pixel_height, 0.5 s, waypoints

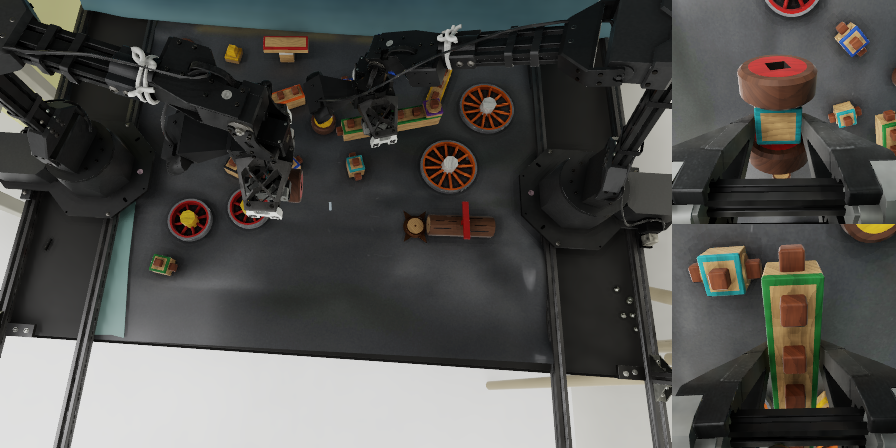R 76 734 409, 2 100 0, -22 1 98, 31. L -82 593 235, 1 100 2, 6 -2 100, 31. Camera 811, 1 96 27, 100 -1 0

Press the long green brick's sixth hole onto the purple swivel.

R369126082500499502469 L277182218500500500469
